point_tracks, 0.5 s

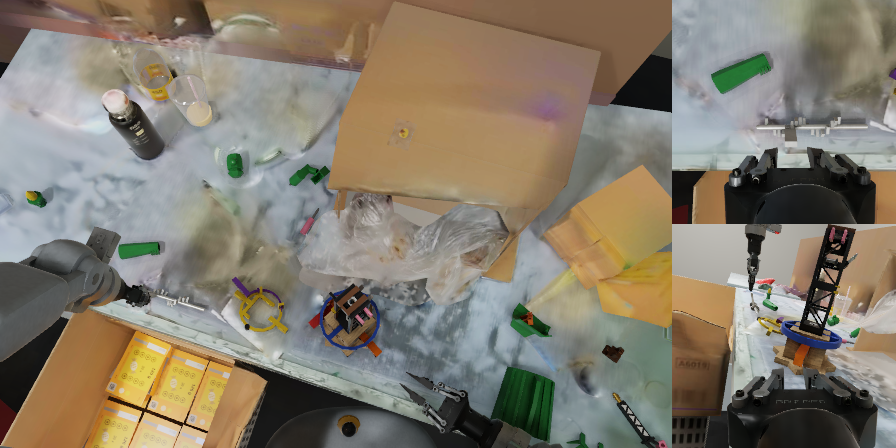R 143 314 1056, -81 -46 37, 52 -85 7, 23. L -406 152 1090, 3 26 96, 96 27 -10, 36. Camera 1158, 0 -34 -94
0: (461.1, 416.7, 1.011)
1: (402.0, 390.5, 1.054)
2: (412.9, 371.7, 1.057)
10: (114.5, 289.1, 0.975)
11: (152.2, 301.4, 1.088)
12: (127.3, 293.8, 1.093)

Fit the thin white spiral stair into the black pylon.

0: (461.1, 416.8, 1.011)
1: (401.9, 390.7, 1.054)
2: (412.9, 371.6, 1.057)
10: (121.5, 286.7, 1.001)
11: (157.3, 299.0, 1.114)
12: (132.7, 291.4, 1.120)
